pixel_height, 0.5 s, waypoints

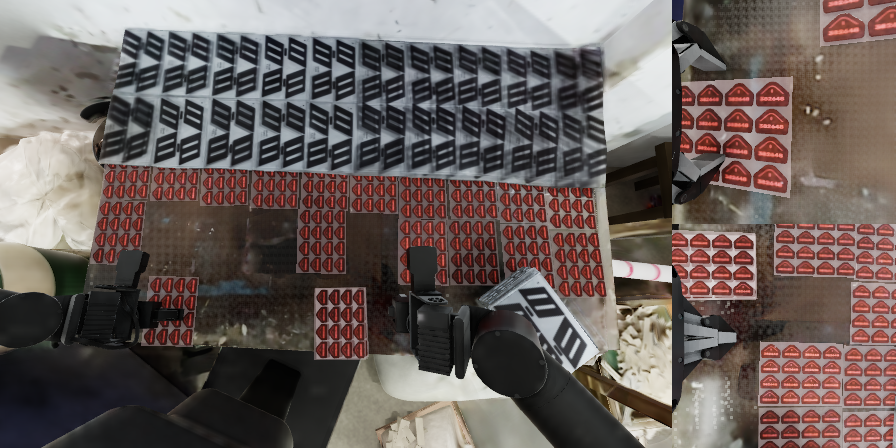R 144 664 -57, 0 99 13, 100 0 1, 0. L -423 753 -94, -4 99 -12, 100 4 -1, 96. Camera 751, 0 99 17, 100 0 0

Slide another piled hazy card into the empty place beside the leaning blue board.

L150313000501498502497
